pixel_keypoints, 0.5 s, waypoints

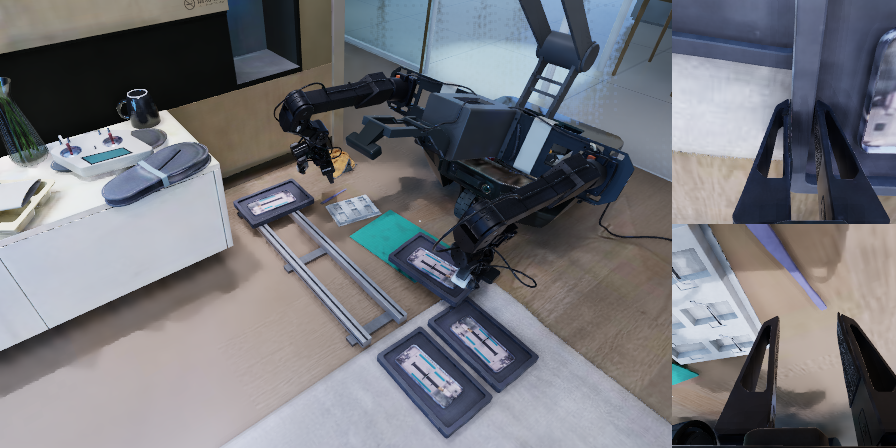R -26 -173 1624, 22 66 72, -20 -69 70, 33. L 387 173 1228, 0 74 67, -69 -49 53, 11. Camera 1024, 0 -75 -66

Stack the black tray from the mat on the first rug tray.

R470388483472437478480422481 L645612391631652395637660398
